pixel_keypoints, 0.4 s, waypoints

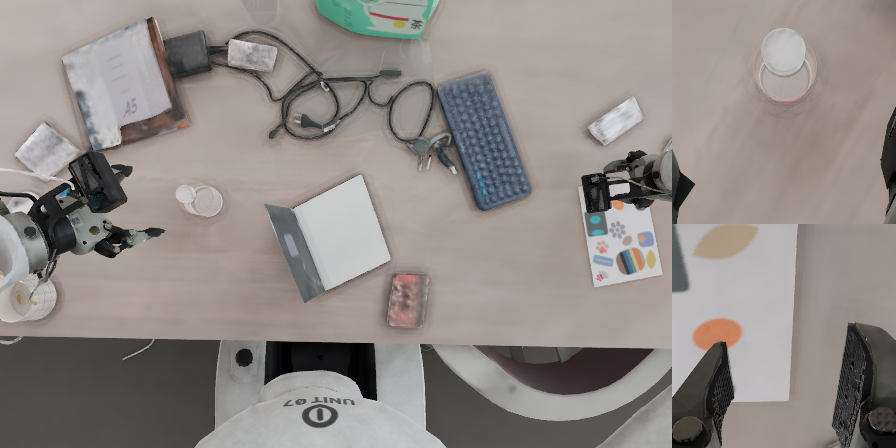R 549 -79 926, -4 3 100, -15 -99 3, 46. L -284 -30 693, 58 -33 74, 50 87 -1, 84. Camera 951, 3 -3 -100

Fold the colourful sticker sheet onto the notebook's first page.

R825428521785462518779418518 L224511500326517500289421500
